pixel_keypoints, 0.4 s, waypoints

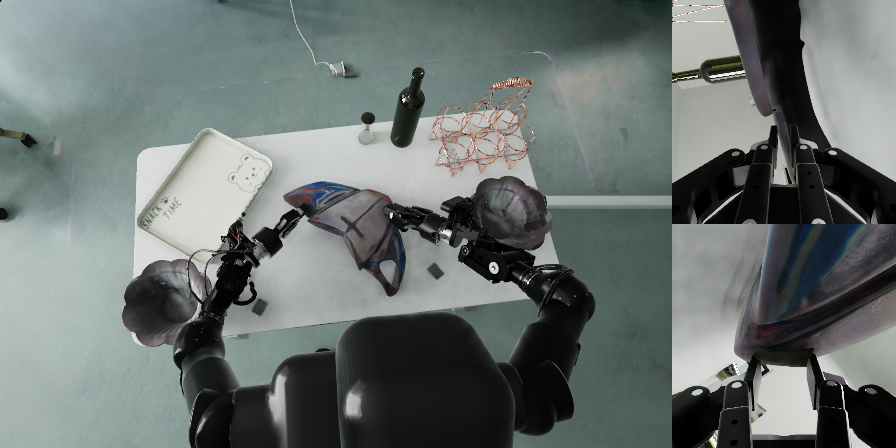R 156 -41 1157, -72 -39 58, -68 24 -69, 38. L -90 -39 1161, 66 -64 39, -21 35 91, 14. Camera 1166, -1 -31 -95

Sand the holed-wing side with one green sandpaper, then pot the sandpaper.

R596502512560477497557478519 L437524503467485501469481513
